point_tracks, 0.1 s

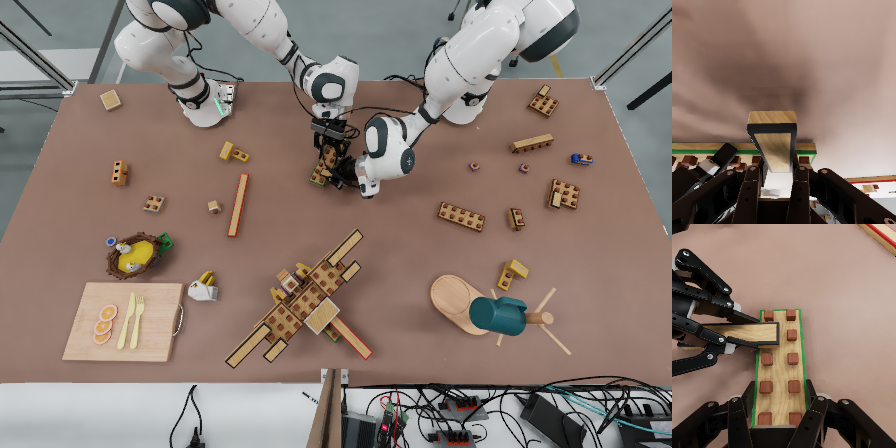R -30 -252 1076, -19 73 65, -91 -37 15, 64. L -20 -185 1031, -63 -3 78, -41 86 -30, 32. Camera 939, -2 -34 -94
0: (334.1, 130.9, 0.998)
1: (338.2, 163.6, 1.069)
2: (318.8, 156.4, 1.082)
10: (352.1, 171.0, 0.938)
11: (327.8, 180.5, 1.023)
12: (333.5, 169.4, 1.039)

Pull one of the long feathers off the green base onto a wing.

0: (333.1, 134.3, 1.020)
1: (332.3, 163.9, 1.098)
2: (322.6, 160.1, 1.104)
10: (350.7, 167.6, 0.917)
11: (327.4, 173.9, 1.006)
12: (329.6, 169.6, 1.012)
